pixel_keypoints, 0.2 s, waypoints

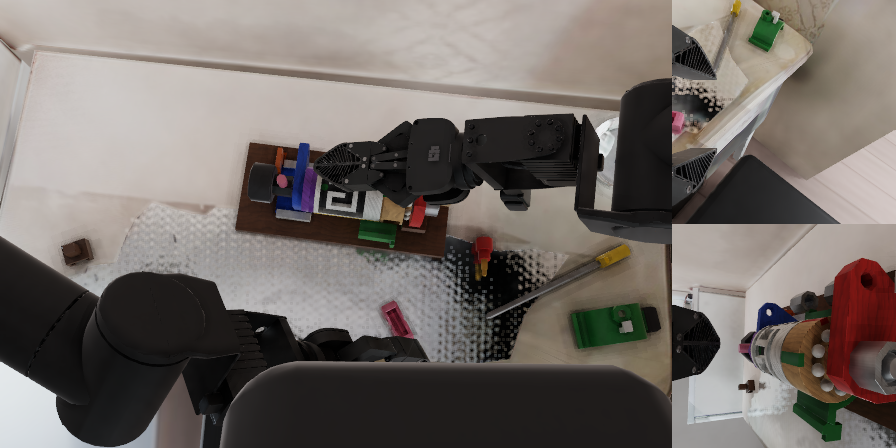R -9 -56 744, -85 0 52, -11 97 -20, 0. L 71 172 731, 65 22 73, -65 66 38, 64. Camera 855, 0 -21 -98

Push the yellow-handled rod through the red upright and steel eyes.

R592417500 L484681509529732509584661507
